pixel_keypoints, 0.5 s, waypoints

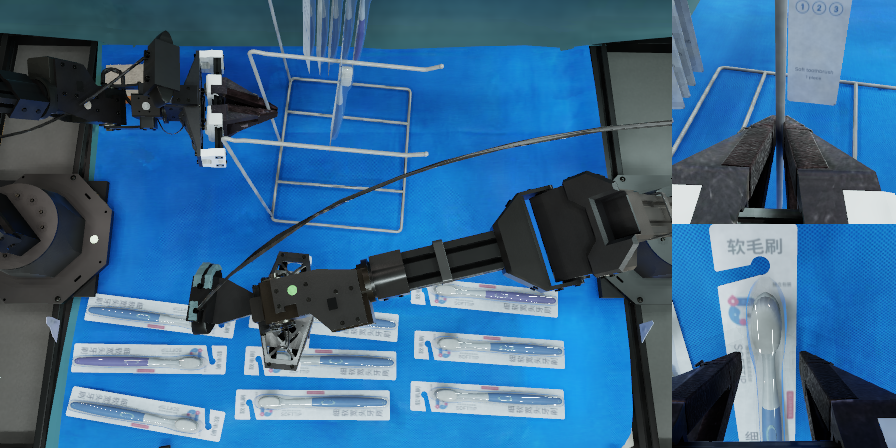R -62 134 737, 0 24 97, 9 -97 24, 32. L -92 -157 688, 98 -3 20, 7 97 -21, 2. Camera 768, 1 -24 -97

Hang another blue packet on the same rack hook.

R451626515457658514460612512 L345331501435340501435322499
